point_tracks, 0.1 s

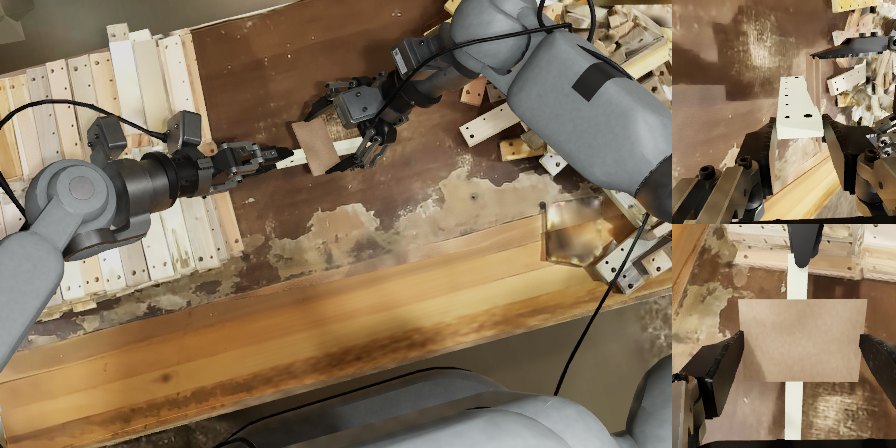R -22 -104 1191, -66 36 66, -39 -91 12, 75. L -74 -84 1170, 73 -18 66, 58 -34 -74, 30. Camera 1257, 0 -16 -99
0: (382.2, 104.5, 1.112)
1: (333.1, 178.2, 1.185)
2: (305.3, 113.2, 1.196)
10: (202.5, 173.0, 1.091)
11: (289.5, 151.6, 1.151)
12: (269.0, 166.9, 1.188)

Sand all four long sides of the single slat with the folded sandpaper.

0: (402.8, 103.4, 1.139)
1: (348.6, 162.4, 1.215)
2: (333.1, 125.9, 1.223)
10: (202.7, 173.6, 1.091)
11: (283.4, 156.8, 1.163)
12: (275.2, 162.9, 1.177)
